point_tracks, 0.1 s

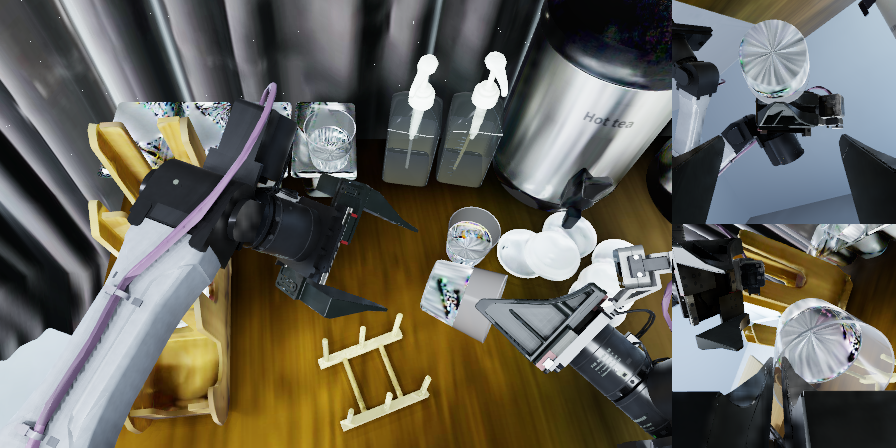R 170 88 566, -68 -64 35, 36 12 93, 5. L 55 44 558, 77 27 57, 35 -93 -3, 87. Camera 812, 0 -51 -86
0: (585.4, 387.5, 0.525)
1: (491.0, 305.0, 0.554)
2: (493.0, 304.3, 0.578)
10: (295.7, 235.9, 0.490)
11: (405.0, 218.6, 0.557)
12: (369.4, 311.4, 0.560)

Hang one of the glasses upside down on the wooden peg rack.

0: (590.1, 391.1, 0.513)
1: (495.7, 304.8, 0.540)
2: (496.2, 304.2, 0.559)
10: (300.9, 236.9, 0.496)
11: (409.8, 222.4, 0.561)
12: (373.8, 314.6, 0.562)
